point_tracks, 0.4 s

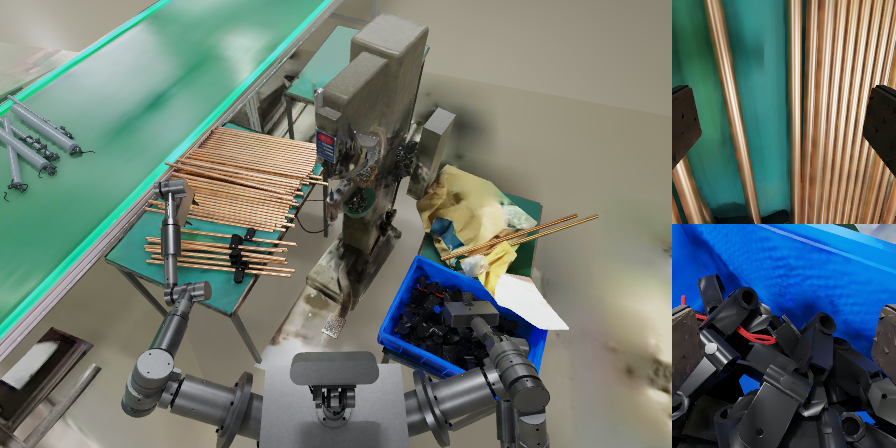R 429 256 1346, -2 -27 96, 100 -3 1, 78. L -586 -42 1554, -1 24 97, 21 -95 23, 78. Camera 1389, 1 -57 -82
0: (470.4, 313.8, 1.231)
1: (444.2, 297.4, 1.345)
2: (472.0, 296.3, 1.347)
10: (180.0, 205.0, 1.437)
11: (195.2, 202.3, 1.565)
12: (187.9, 225.0, 1.542)

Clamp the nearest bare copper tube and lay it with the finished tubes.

10: (187.9, 206.6, 1.506)
11: (202.0, 200.0, 1.631)
12: (196.6, 222.5, 1.620)
